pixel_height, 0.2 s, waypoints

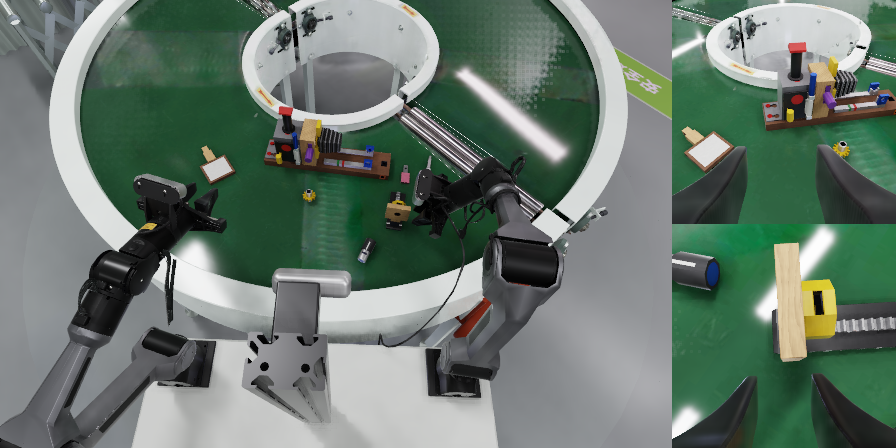R 203 841 474, -48 87 10, 22 2 97, 31. L -247 639 408, 29 38 88, 95 -1 -31, 40. Camera 921, 1 88 47, 100 -1 0

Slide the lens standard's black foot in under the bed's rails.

R411217054502496500501 L202193281500500500501
